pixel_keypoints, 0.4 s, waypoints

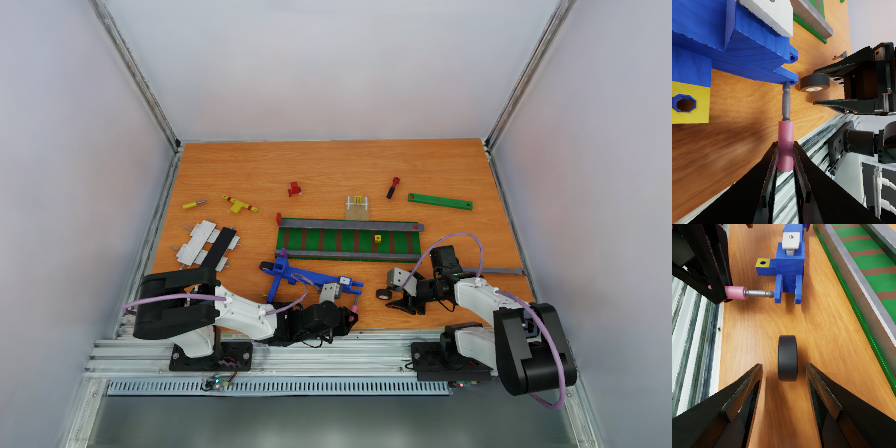R 152 198 954, -73 25 63, 16 -84 52, 45. L 40 246 912, 69 6 72, 72 -20 -67, 13. Camera 944, 0 -52 -85

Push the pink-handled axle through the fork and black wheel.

R594599500555613511555601489 L482650500518639505513640495
